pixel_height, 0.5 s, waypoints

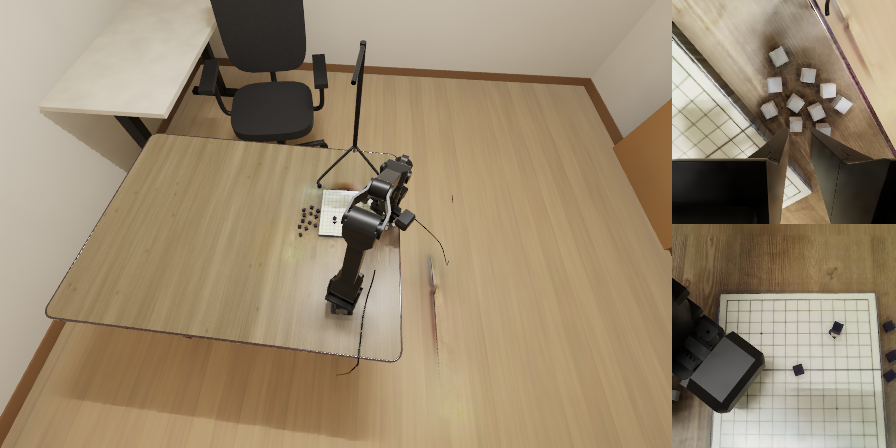R 159 831 477, 0 100 0, 76 0 -65, 15. Camera 865, 0 88 48, 100 0 0

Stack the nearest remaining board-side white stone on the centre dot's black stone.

R382220029499491500501
